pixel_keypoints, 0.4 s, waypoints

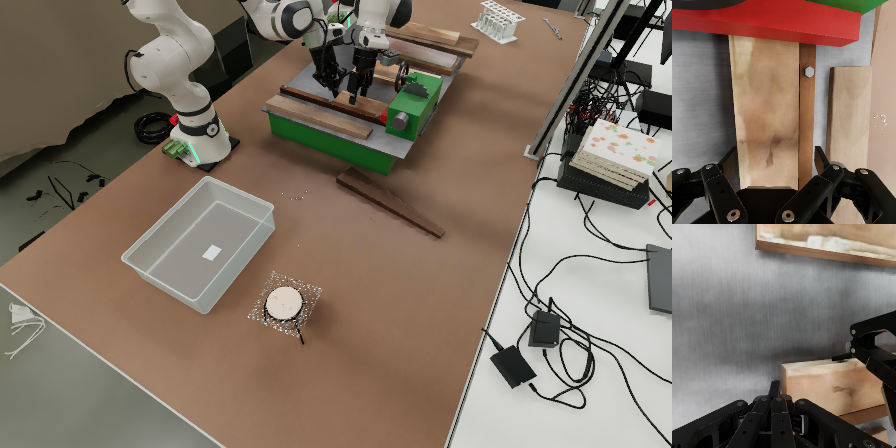R -1 -450 1264, 29 69 66, 83 16 -53, 0. L 71 -409 1227, -15 82 56, -45 45 -77, 88. Camera 868, -1 -60 -80

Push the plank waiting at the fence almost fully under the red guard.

R495257495501308498508309494 L526267498511328493525318501
